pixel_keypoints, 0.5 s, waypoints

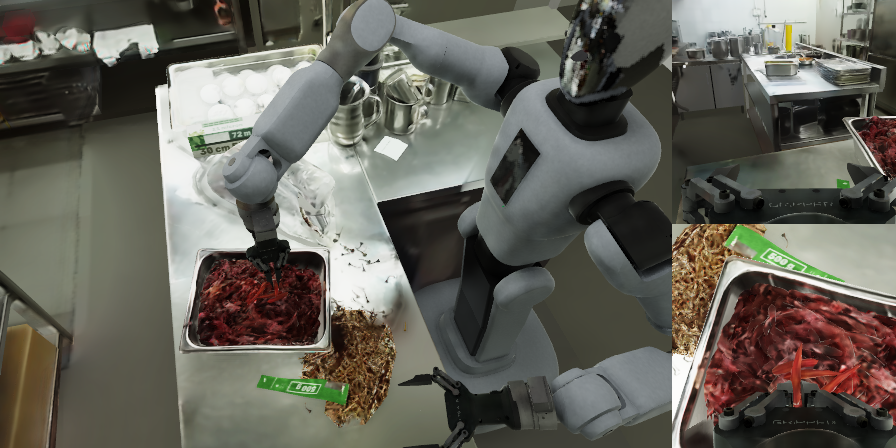R -137 136 1057, 6 77 64, -96 21 -17, 9. L 110 329 801, -96 16 22, 0 -80 60, 102. Camera 1091, 1 -59 -81

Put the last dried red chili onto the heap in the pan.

R431539507444595505435599507
